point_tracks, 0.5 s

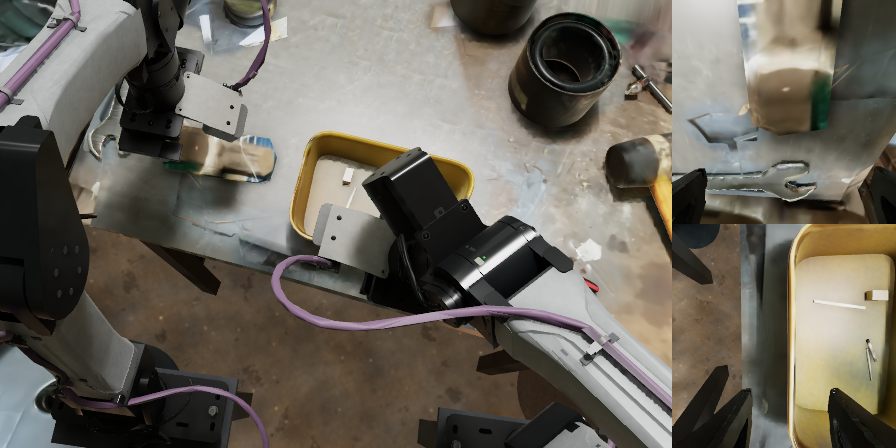R 50 36 680, -29 1 96, 26 -96 9, 39. L -207 -127 763, -12 25 96, -15 95 -27, 85. Camera 785, 0 -27 -96
0: (427.6, 260.9, 0.565)
1: (374.3, 281.9, 0.677)
2: (387.9, 230.8, 0.682)
10: (154.4, 75.8, 0.648)
11: (160.2, 161.0, 0.749)
12: (179.1, 84.6, 0.777)

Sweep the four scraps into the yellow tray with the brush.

done
